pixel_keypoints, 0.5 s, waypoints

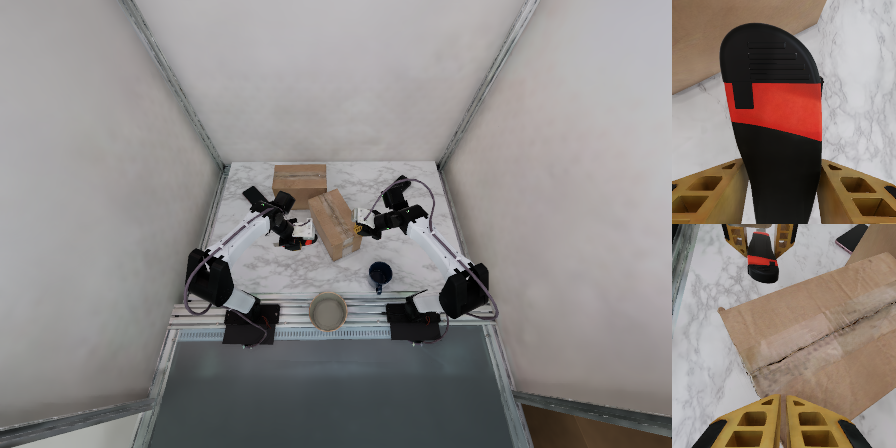R 76 18 888, -74 22 63, 4 -93 37, 2. L -143 66 941, 36 44 82, 2 88 -48, 37. Camera 984, 1 -49 -87

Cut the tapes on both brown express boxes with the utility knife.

R549496500521510502521505498 L450479438475497445474491428
